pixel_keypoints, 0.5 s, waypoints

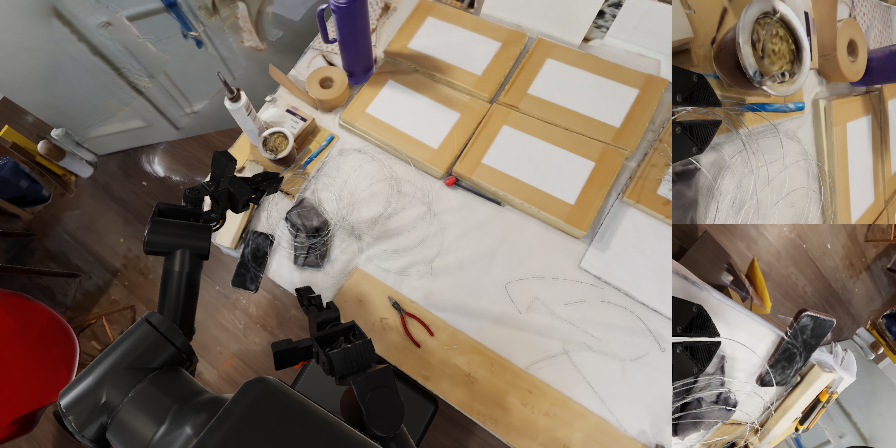R -82 164 880, -42 -34 84, -2 -92 -39, 2. L -157 -118 974, 64 -34 69, 70 63 -33, 11. Camera 915, -16 -32 -94

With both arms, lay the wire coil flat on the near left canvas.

R503644436481604442481595445 L416444444456428451451421447
